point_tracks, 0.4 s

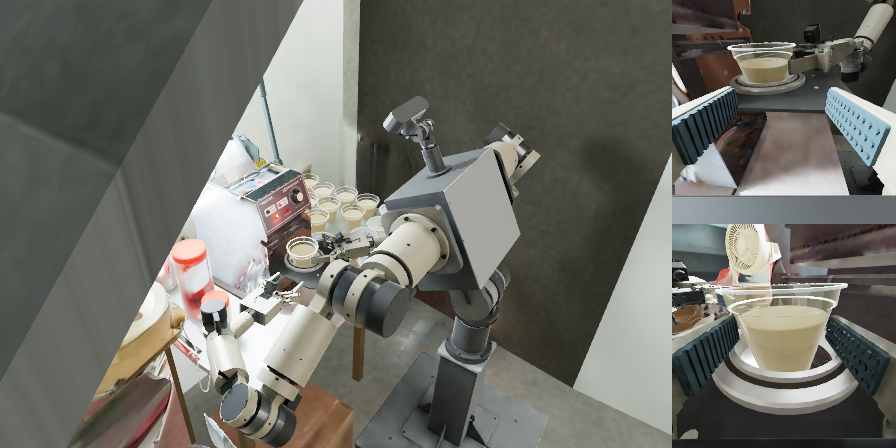R -81 89 1509, -97 17 -19, -25 -55 80, 68. L -130 160 1413, 46 -39 79, 88 31 -36, 69. Camera 1117, 0 -83 -56
0: (347.3, 246.3, 1.531)
1: (312.2, 262.1, 1.473)
2: (306.2, 244.8, 1.544)
10: (265.9, 302.0, 1.318)
11: (303.6, 285.7, 1.397)
12: (277.0, 274.8, 1.430)

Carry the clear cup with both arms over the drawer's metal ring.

0: (347.3, 246.1, 1.531)
1: (311.9, 261.0, 1.477)
2: (306.5, 245.7, 1.540)
10: (268.4, 315.1, 1.343)
11: (303.4, 292.1, 1.418)
12: (276.6, 282.0, 1.444)
